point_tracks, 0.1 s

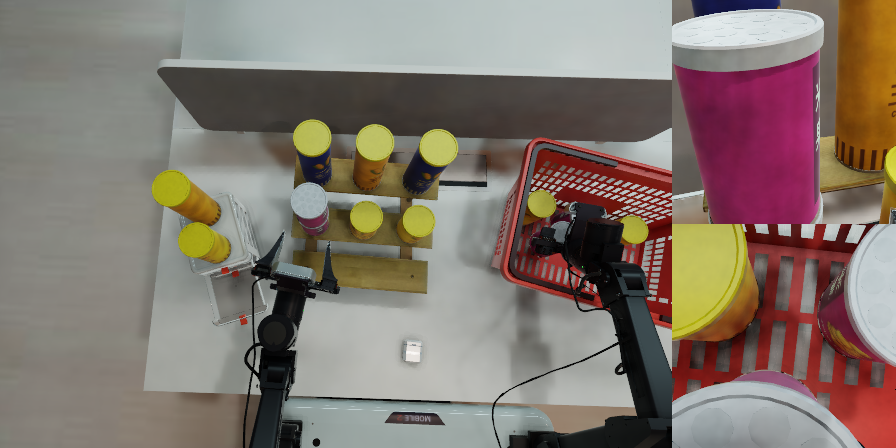R 518 32 956, 11 -28 96, 98 19 -5, 67. L -61 38 807, 22 -94 25, 97 22 -5, 87. Camera 1079, -1 -19 -98
0: (583.0, 255.9, 0.841)
1: (540.1, 234.2, 0.958)
2: (577.8, 241.6, 0.953)
10: (289.8, 304.0, 0.777)
11: (331.7, 249.4, 0.805)
12: (278.7, 237.4, 0.810)

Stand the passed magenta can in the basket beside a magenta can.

0: (577.2, 252.8, 0.869)
1: (547.6, 231.9, 0.984)
2: (566.5, 237.2, 0.980)
10: (289.6, 300.9, 0.777)
11: (330.9, 245.6, 0.802)
12: (277.3, 234.4, 0.807)
